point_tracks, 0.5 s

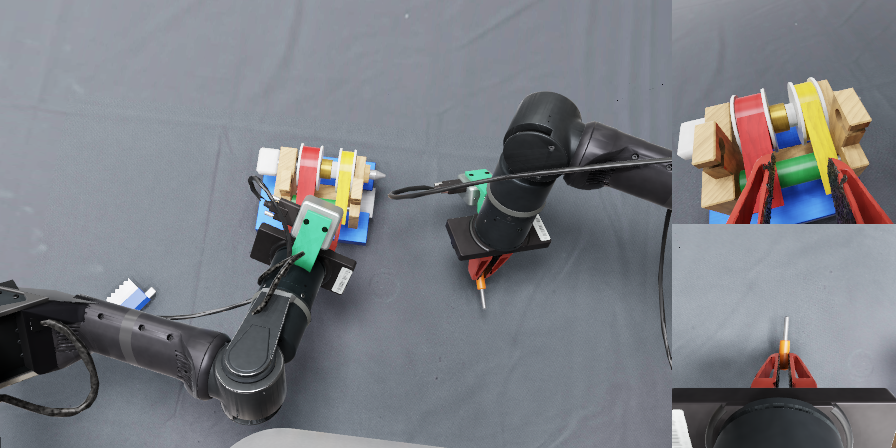R 174 59 880, -9 59 80, -97 13 -21, 9. L -17 -11 841, 27 -67 69, 92 39 1, 29. Camera 921, 0 -22 -97
0: (510.0, 212.2, 0.783)
1: (493.4, 271.4, 0.883)
2: (470.5, 275.1, 0.877)
10: (287.2, 291.0, 0.758)
11: (340.6, 222.3, 0.842)
12: (301.3, 205.7, 0.841)

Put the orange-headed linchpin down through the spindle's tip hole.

0: (505.4, 192.0, 0.779)
1: (472.7, 255.5, 0.875)
2: (459.4, 260.1, 0.866)
10: (287.2, 291.0, 0.758)
11: (340.7, 222.4, 0.842)
12: (301.2, 205.8, 0.841)
